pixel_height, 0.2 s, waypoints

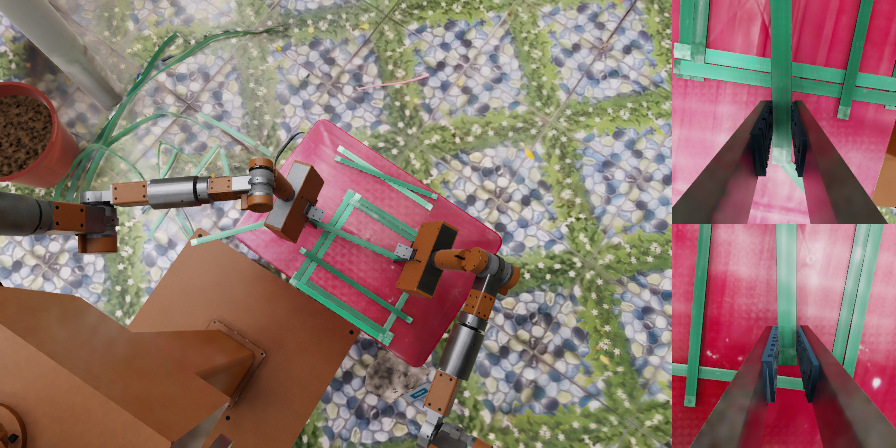R 172 1110 154, -32 94 14, 40 0 92, 14. L -37 1114 246, 31 94 -14, -40 -1 -92, 14. Camera 1164, 2 98 21, 100 -2 0

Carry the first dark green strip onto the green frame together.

R406261049500503500495 L318221046500503499495
